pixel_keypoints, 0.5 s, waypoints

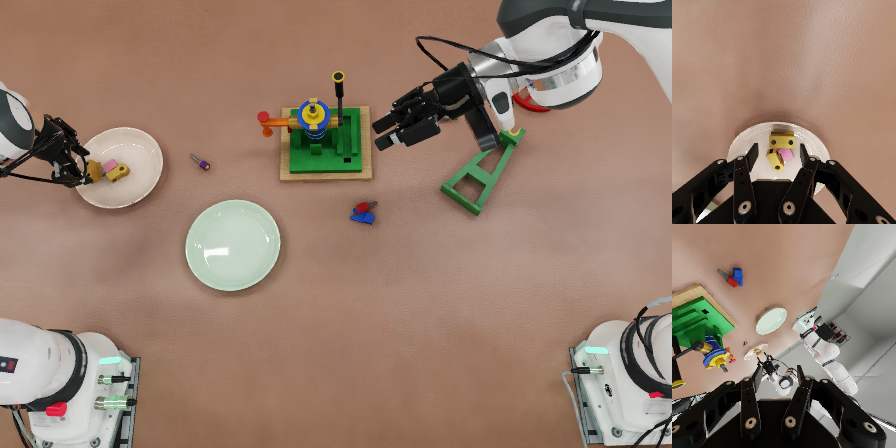R 73 -150 851, -85 43 30, 1 59 -81, 60. L -545 -124 1099, 18 31 93, -27 -90 35, 68. Camera 1039, -2 -33 -94

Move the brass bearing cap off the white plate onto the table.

R608314500541354498545383502 L217382518253392517257447515
